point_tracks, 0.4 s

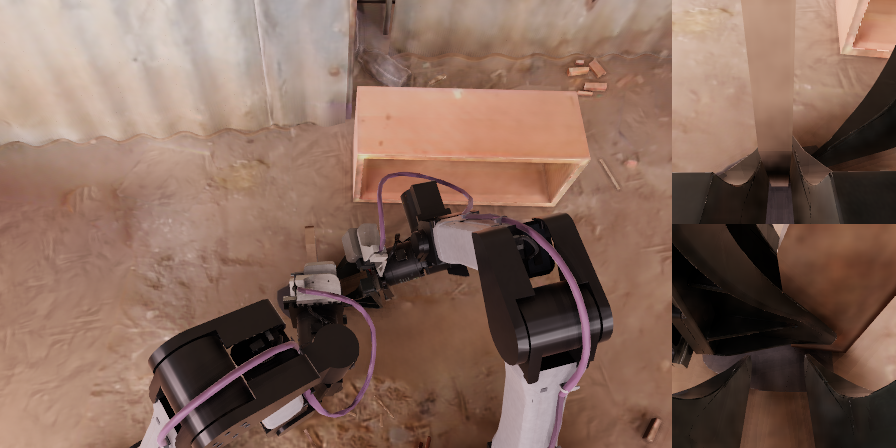R -2 105 886, -94 30 15, -21 -88 42, 40. L -33 77 879, -8 -84 54, 100 -8 2, 13. Camera 864, 1 -43 -90
0: (408.2, 269.2, 0.867)
1: (338.9, 308.9, 0.873)
2: (330.9, 273.7, 0.898)
10: (319.5, 346.7, 0.813)
11: (325.2, 272.4, 0.879)
12: (304.3, 274.1, 0.878)

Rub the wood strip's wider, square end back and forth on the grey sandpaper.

0: (413.3, 276.0, 0.877)
1: (346.8, 316.5, 0.893)
2: (339.5, 282.8, 0.921)
10: (320.2, 362.0, 0.809)
11: (320.4, 286.8, 0.875)
12: (307.5, 288.0, 0.874)
